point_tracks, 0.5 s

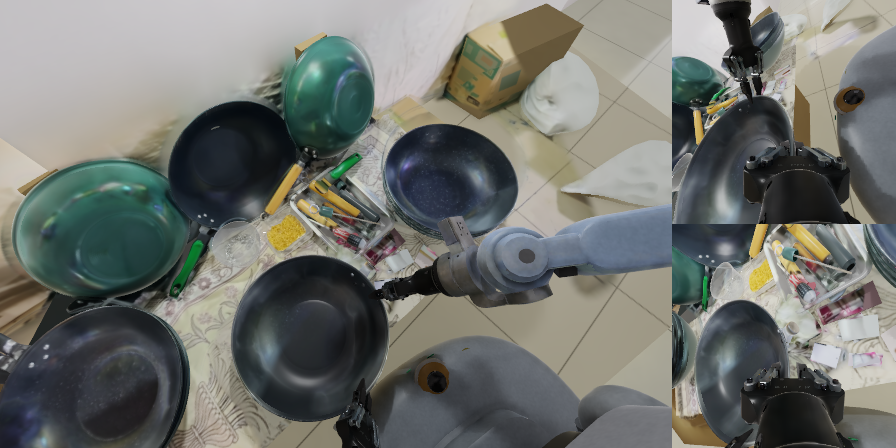R 87 150 663, -56 35 75, 79 -6 61, 28. L 54 310 601, 18 -40 90, 59 78 23, 9. Camera 746, 1 -42 -91
0: (419.9, 283.1, 0.572)
1: (368.9, 296.9, 0.648)
2: (384.8, 292.4, 0.677)
10: (356.8, 450.1, 0.494)
11: (368.4, 389.4, 0.605)
12: (359.9, 379.6, 0.598)

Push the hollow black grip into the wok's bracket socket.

0: (410.5, 230.3, 0.562)
1: (364.6, 254.0, 0.644)
2: (381.0, 246.8, 0.672)
10: (356.4, 450.1, 0.494)
11: (366.8, 387.7, 0.604)
12: (360.9, 381.0, 0.599)
